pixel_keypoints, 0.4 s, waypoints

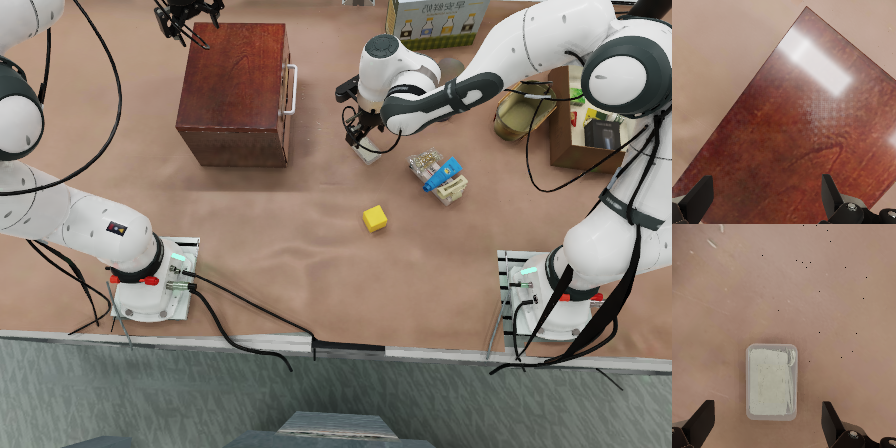R 93 -246 1161, 0 34 94, 80 -56 21, 88. L -324 -449 960, 0 34 94, 80 -57 20, 88. Camera 1080, 0 -34 -94

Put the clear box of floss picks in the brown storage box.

R533352545514402540544371541 L348154499386203500345236499
